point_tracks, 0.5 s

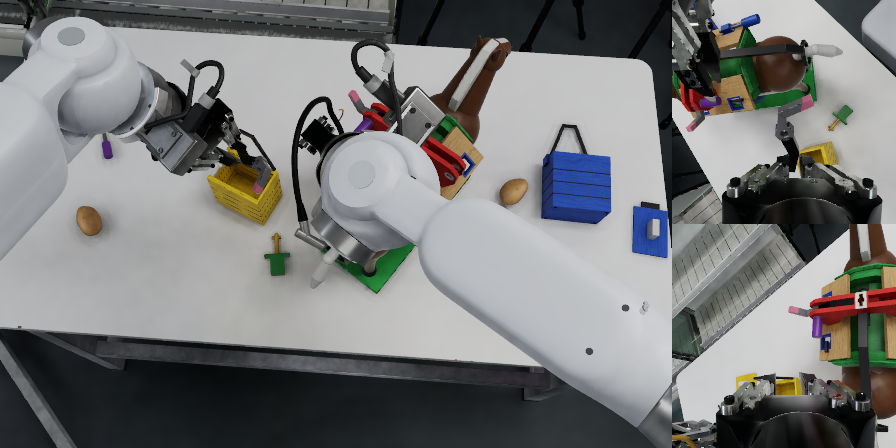R -15 -101 819, -18 -25 95, 74 60 30, 26. L -122 -88 865, 35 15 93, -65 75 12, 11. Camera 1081, 0 -35 -94
0: (342.5, 157.5, 0.705)
1: (309.7, 130.5, 0.812)
2: (337.5, 154.3, 0.826)
10: (191.9, 130.7, 0.754)
11: (234.9, 165.5, 0.867)
12: (249.7, 147.5, 0.863)

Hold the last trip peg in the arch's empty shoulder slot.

0: (321.4, 215.0, 0.693)
1: (276.9, 163.0, 0.782)
2: (305.3, 184.6, 0.807)
10: (192.0, 129.5, 0.754)
11: (237.9, 161.2, 0.866)
12: (247.6, 149.4, 0.864)
